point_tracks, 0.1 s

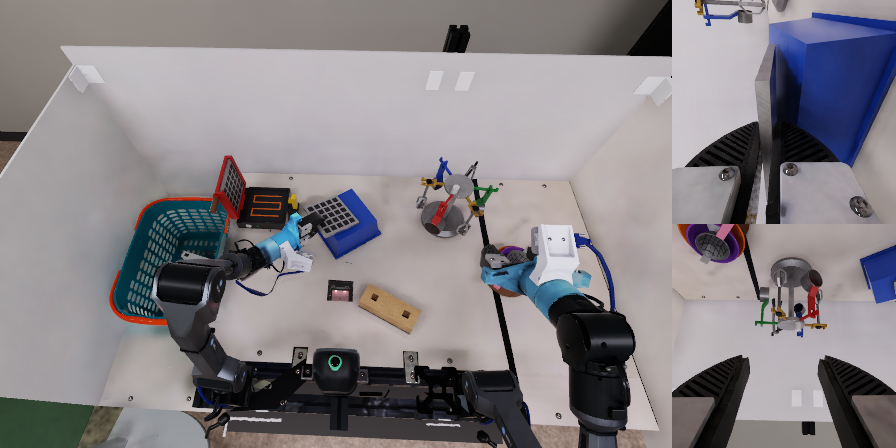R 330 55 654, 5 -35 94, -100 -3 5, 63. L -47 -6 958, 72 -42 56, -21 64 74, 8. Camera 1077, -1 -50 -86
0: (544.3, 286.1, 0.542)
1: (534.8, 254.0, 0.653)
2: (489.4, 252.4, 0.656)
10: (284.1, 241.3, 0.891)
11: (318.1, 224.9, 0.968)
12: (319.9, 218.4, 0.947)

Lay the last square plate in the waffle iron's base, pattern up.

0: (544.4, 286.3, 0.542)
1: (534.9, 254.0, 0.653)
2: (489.2, 252.4, 0.656)
10: (281.0, 239.2, 0.871)
11: (316.6, 221.8, 0.945)
12: (317.8, 217.0, 0.930)
